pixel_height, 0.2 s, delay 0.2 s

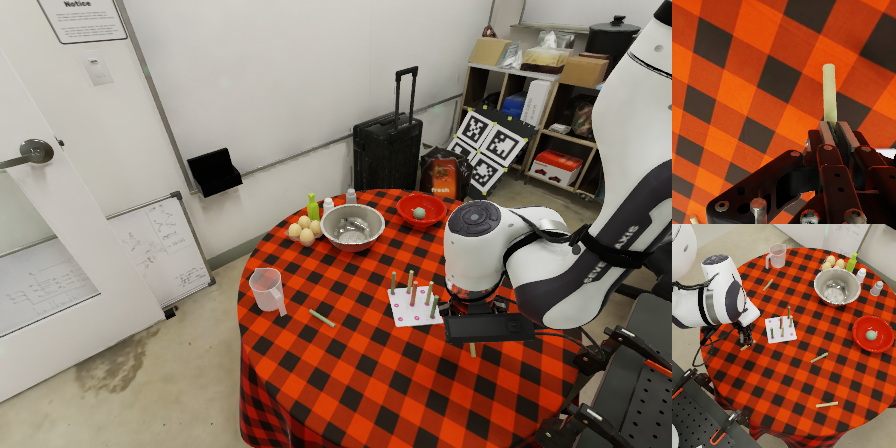R 264 620 407, 21 97 10, -97 20 13, 8. Camera 709, -3 62 78, 100 4 0

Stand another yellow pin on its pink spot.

R446314098542516496492
